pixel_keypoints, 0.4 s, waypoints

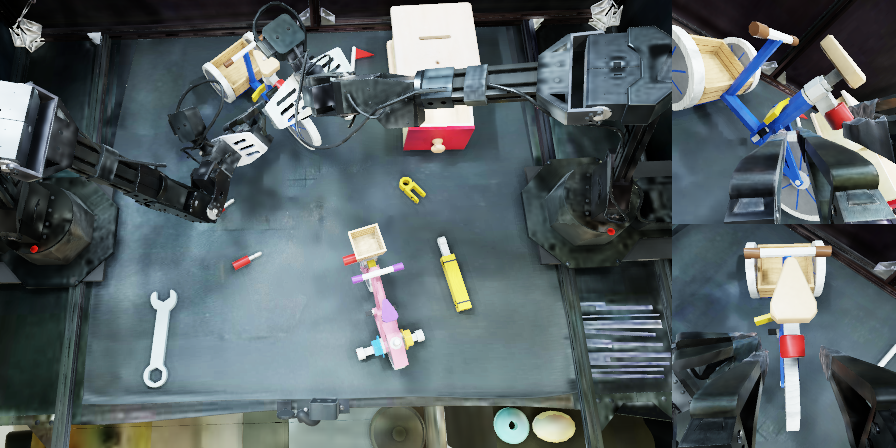R -85 -229 880, -47 -28 84, 73 -65 20, 43. L -133 -203 917, 33 -84 44, 69 -10 -71, 6. Camera 914, -1 -30 -95

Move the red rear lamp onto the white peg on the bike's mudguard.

R479305515435312513460282512 L399401508431320510424324506
